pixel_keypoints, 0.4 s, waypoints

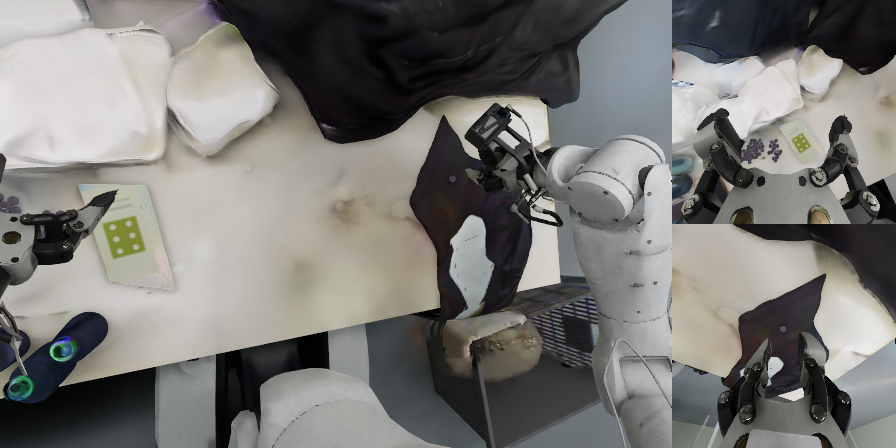R 263 -109 723, -43 -21 88, 70 -70 17, 36. L -291 -53 380, 1 -79 62, 89 29 34, 120. Camera 717, 33 1 -94

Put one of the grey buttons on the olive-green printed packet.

R668421596619445593631416591
